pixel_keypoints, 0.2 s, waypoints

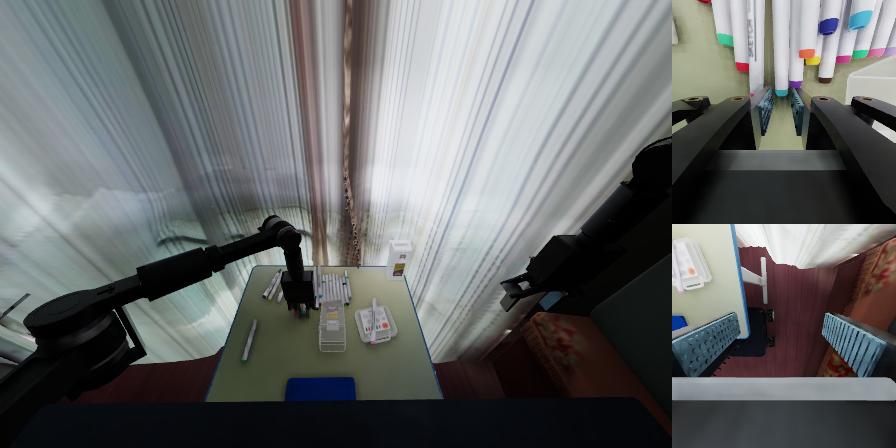R 433 191 498, 0 78 63, 100 -1 2, 84. L -113 315 763, 1 79 62, 100 -2 2, 20. Base. Camera 739, -1 -78 -63

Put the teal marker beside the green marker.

R720574500 L465602501473632501464632501 B500500500
